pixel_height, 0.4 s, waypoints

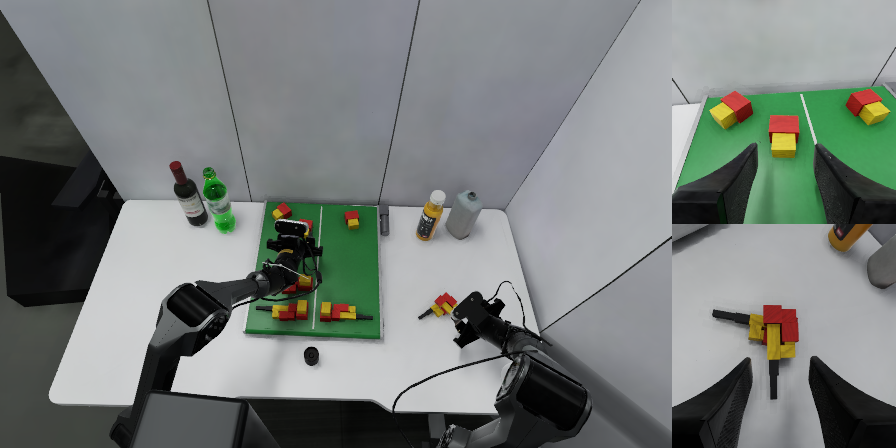R 343 947 389, -19 77 61, 74 -29 60, 46. L -71 932 606, 15 49 86, 99 -1 -17, 49. Camera 1027, 2 82 57, 100 -3 0

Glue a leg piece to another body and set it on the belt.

R458312042498498503499 L303234060500500500499
